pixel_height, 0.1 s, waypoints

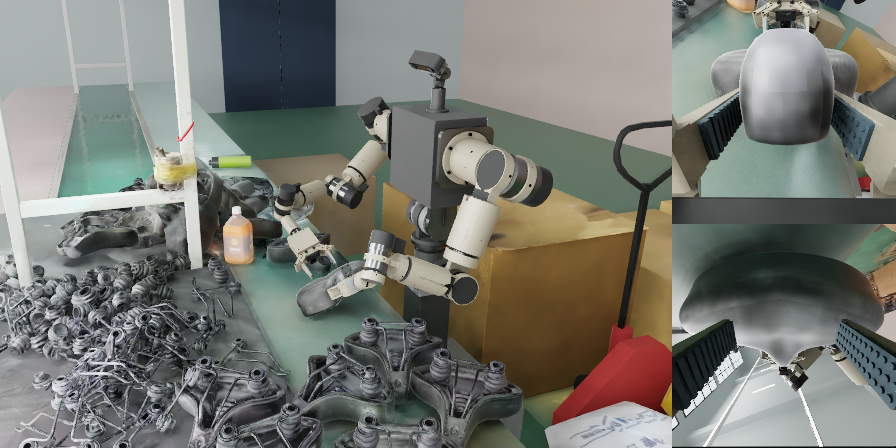R -37 794 1745, 48 32 -82, 87 -33 38, 76. L 27 752 1554, -19 48 86, 87 -32 37, 60. Camera 884, 0 34 94, 100 0 0

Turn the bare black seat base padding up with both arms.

R324271091500500500499 L346285133501499499494
